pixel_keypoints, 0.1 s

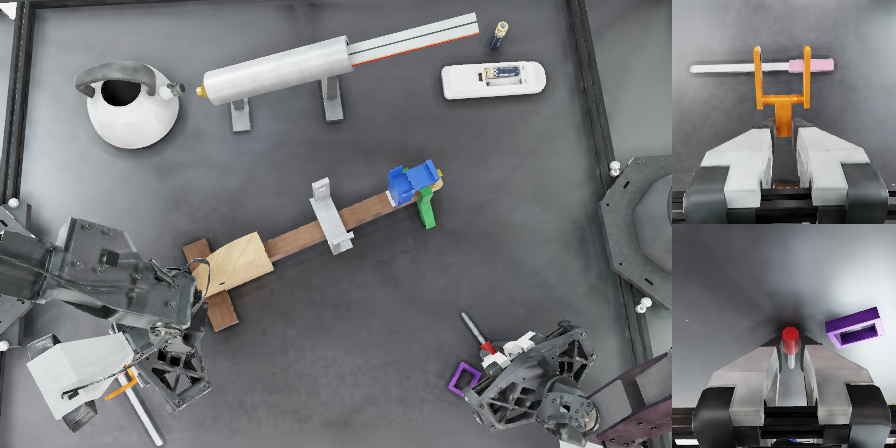R 198 163 751, -25 -11 96, -84 52 -16, 12. L -220 153 691, -36 40 84, -55 -82 16, 11. Camera 782, 0 -26 -97

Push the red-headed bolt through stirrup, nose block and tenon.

R712747496663688496650700498 L322658500307686499315708501
